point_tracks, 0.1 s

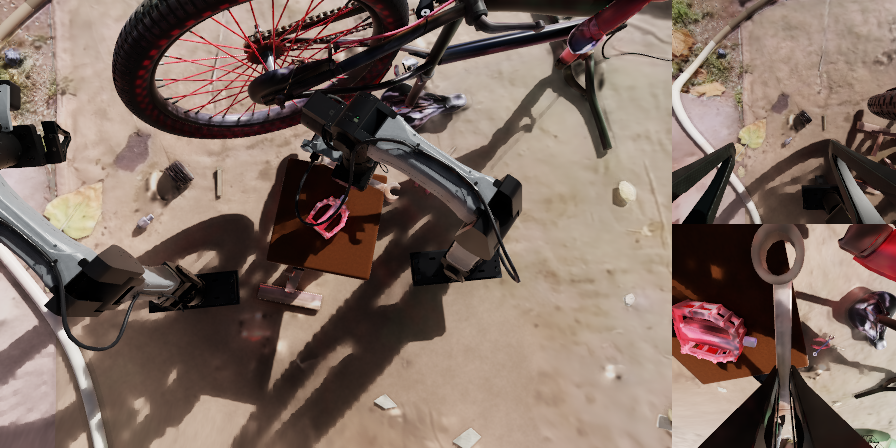R 44 -99 882, 4 21 98, 43 -89 18, 14. L -523 -148 769, -6 -35 94, 100 -8 3, 98. Camera 1158, 0 -16 -99
0: (358.9, 152.3, 0.765)
1: (354.5, 182.0, 0.879)
2: (361.5, 167.4, 0.885)
10: (-11.4, 152.1, 0.656)
11: (69.9, 136.4, 0.771)
12: (0.7, 141.3, 0.767)

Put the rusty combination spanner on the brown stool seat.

0: (346.1, 154.0, 0.762)
1: (343.4, 178.8, 0.878)
2: (347.2, 169.8, 0.881)
10: (-11.4, 152.1, 0.656)
11: (69.9, 136.4, 0.771)
12: (0.6, 141.2, 0.767)
